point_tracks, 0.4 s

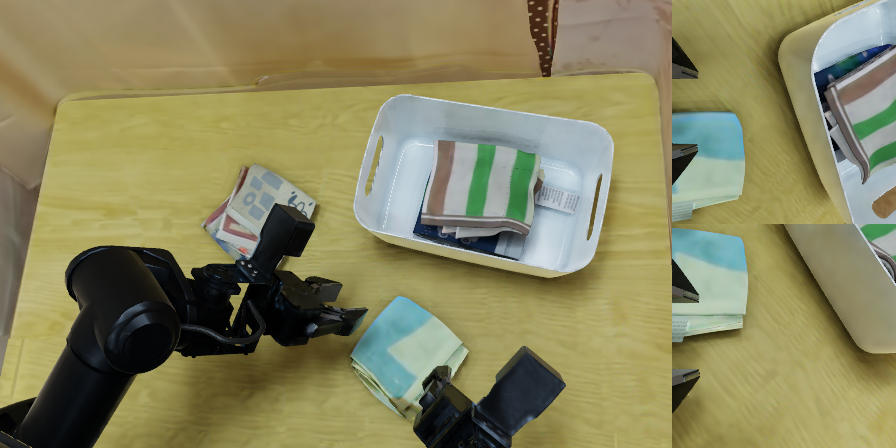R 151 206 730, 22 -13 97, 76 65 -9, 51. L 11 106 788, 72 6 69, 57 51 -64, 50. Camera 860, -20 -27 -94
0: (457.4, 440.4, 0.614)
1: (437.7, 373.8, 0.733)
2: (482.6, 412.7, 0.727)
10: (271.8, 308.1, 0.705)
11: (360.4, 321.2, 0.765)
12: (329.4, 289.6, 0.810)

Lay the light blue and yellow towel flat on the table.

0: (452.2, 434.9, 0.619)
1: (434.7, 373.7, 0.739)
2: (473.4, 410.3, 0.733)
10: (292.0, 311.0, 0.703)
11: (377.8, 325.9, 0.764)
12: (349.0, 297.3, 0.806)
